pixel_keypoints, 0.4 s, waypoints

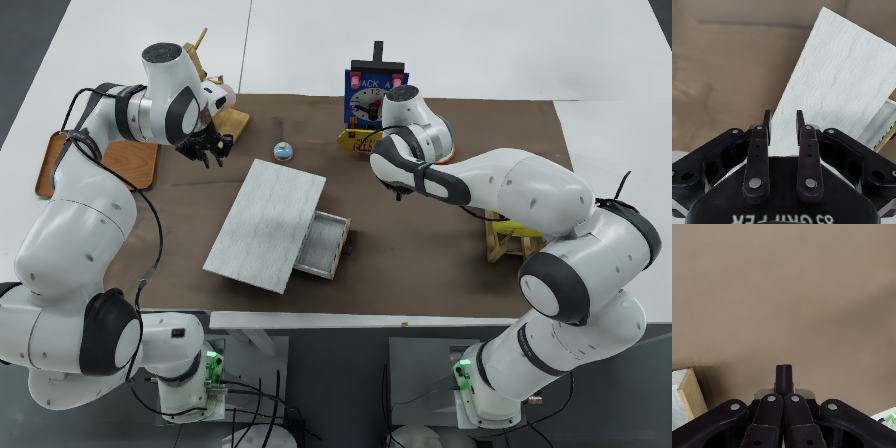R 175 -77 1152, 10 58 81, 91 27 -31, 1. L -307 -155 1048, 0 44 90, 99 -10 4, 28. Camera 1145, 0 -44 -90

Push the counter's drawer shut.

R579453520557495506560500508 L365363500387407500371410500
